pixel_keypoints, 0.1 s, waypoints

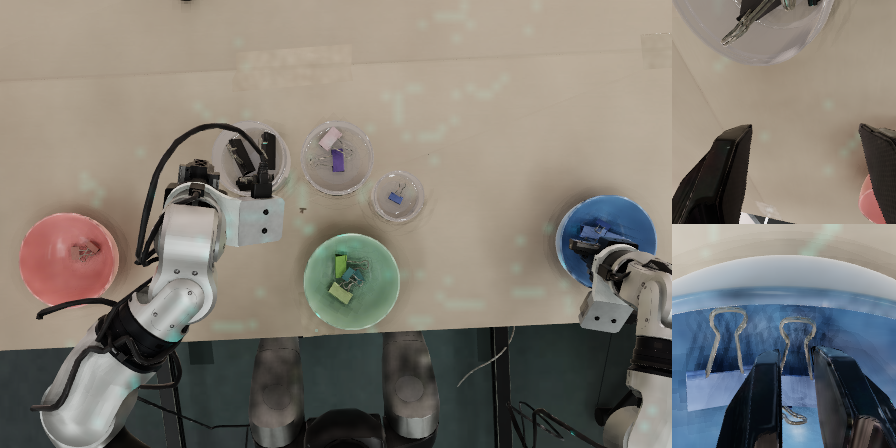R 359 34 700, 13 -20 97, -98 -18 9, 13. L -161 -41 590, -21 -28 94, -17 95 25, 49. Camera 722, -1 2 -100

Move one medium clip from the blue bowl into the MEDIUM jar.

R790575501760539502746535500 L294513499321532503306443508
